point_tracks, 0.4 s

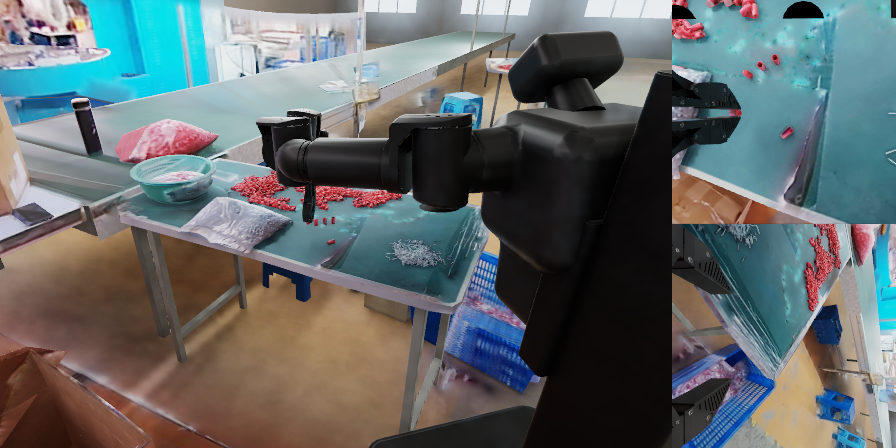R 516 -32 1188, -34 19 92, 91 -17 37, 108. L -83 -20 1240, -10 87 49, -18 47 -86, 10. Camera 635, 1 -88 -47
0: (548.9, 203.3, 1.077)
1: (498.0, 216.6, 1.164)
2: (531.4, 209.4, 1.211)
10: (311.2, 180.7, 1.181)
11: (307.3, 219.5, 1.227)
12: (309.7, 215.0, 1.253)

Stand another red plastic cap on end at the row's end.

10: (302.1, 178.1, 1.195)
11: (307.0, 216.2, 1.244)
12: (306.9, 213.2, 1.262)
